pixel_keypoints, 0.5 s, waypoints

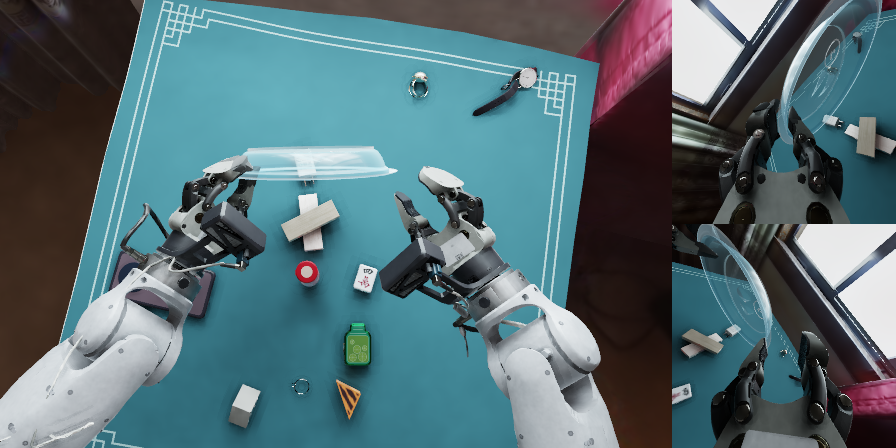R 96 -47 713, -55 -79 26, 60 -59 -53, 44. L -113 -70 737, 50 -82 26, 62 56 55, 10. Camera 948, 0 -16 -99

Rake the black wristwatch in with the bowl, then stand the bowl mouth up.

R630551503555456502587409505 L366522496425410489413395497
